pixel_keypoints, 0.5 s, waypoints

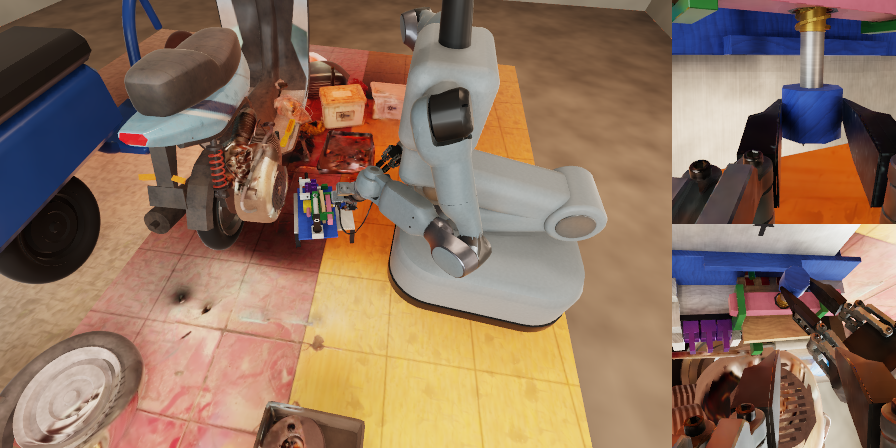R 156 -201 1300, -73 67 16, 42 62 -66, 29. L 25 -77 1332, -29 18 94, -8 -98 16, 29. Camera 1126, 0 -65 -76

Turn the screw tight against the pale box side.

R563390500536417503544429497 L516460500506459501507484499
